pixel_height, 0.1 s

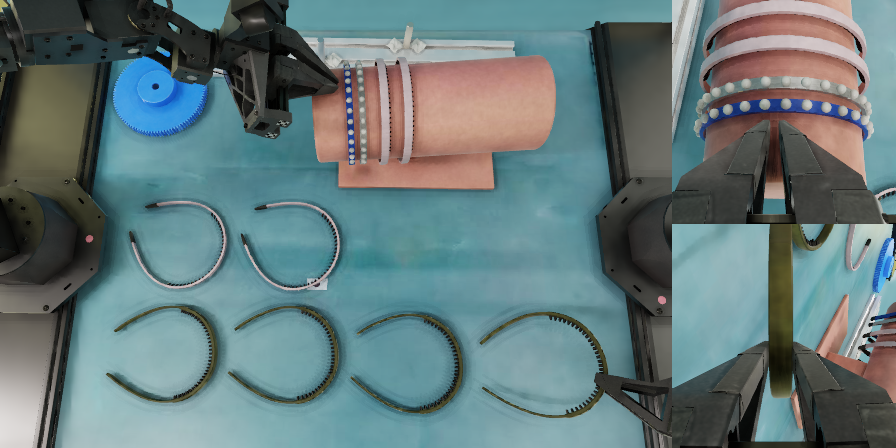R 321 608 -42, -83 47 30, -45 -88 15, 11. L -20 479 301, 84 54 5, 5 0 -100, 0. Camera 690, -2 96 26, 100 2 0

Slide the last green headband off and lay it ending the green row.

R605389069499498500489 L327090199499501503500
